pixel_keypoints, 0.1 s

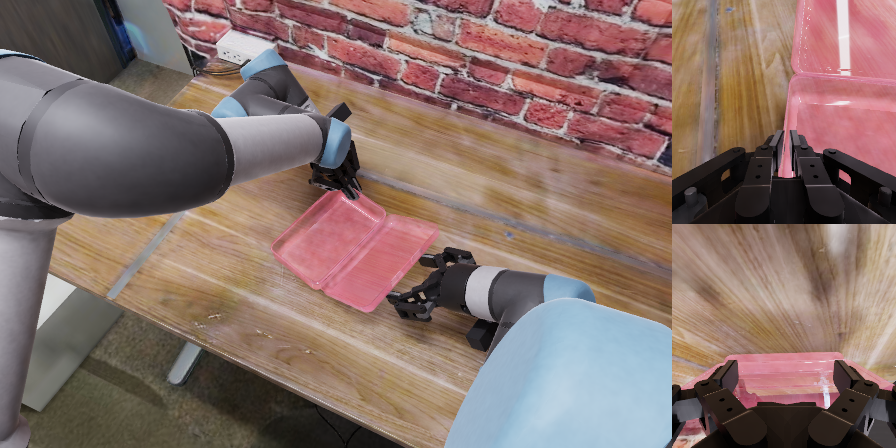R 120 91 820, -58 -4 82, -66 61 -44, 85. L 32 -68 958, 57 73 37, -57 68 -47, 8. Camera 793, 0 -57 -82

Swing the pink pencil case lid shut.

R612548461578515471539576471 L481377500513454502519444498
